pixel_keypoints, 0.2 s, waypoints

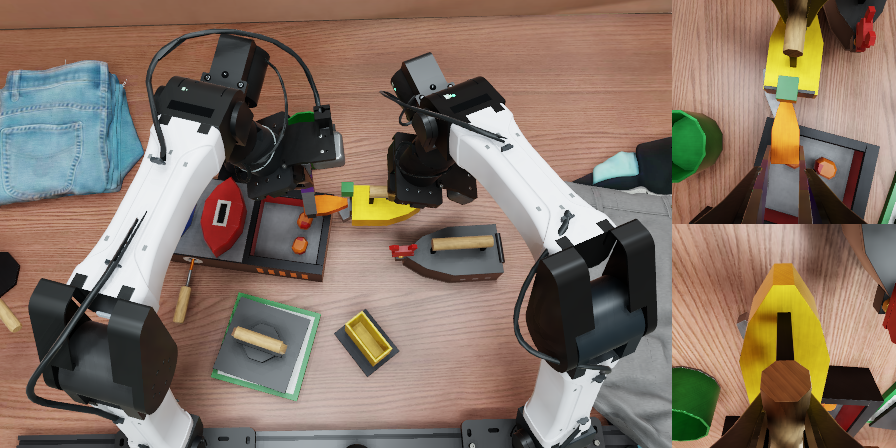R 89 -48 843, -26 34 90, -1 93 -36, 17. L -44 -66 778, 49 21 85, 10 95 -30, 23. Camera 893, 0 -34 -94

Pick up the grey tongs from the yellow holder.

R592397500559443496560461504 L416387501471446503468414499
